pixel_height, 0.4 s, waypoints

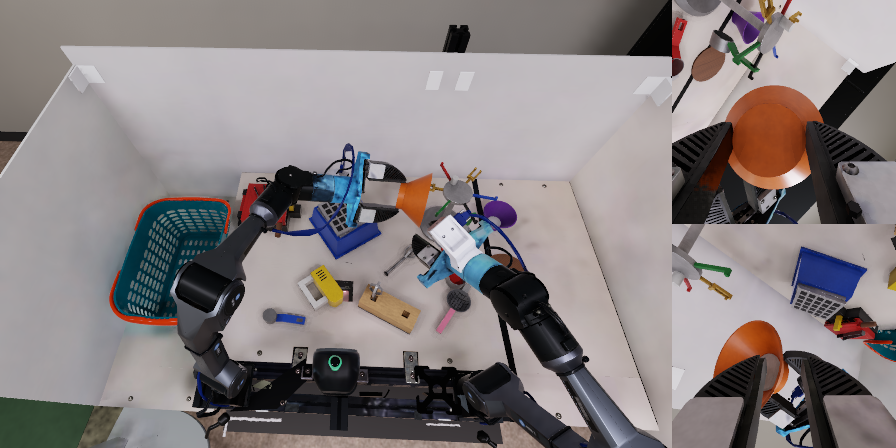R 187 641 350, -34 56 75, -76 30 -57, 32. L 130 638 449, 95 28 13, 16 -79 60, 59. Camera 1077, -1 86 50, 100 1 0

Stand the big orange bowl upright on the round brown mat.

R427232439503500500499 L398195439498501499460
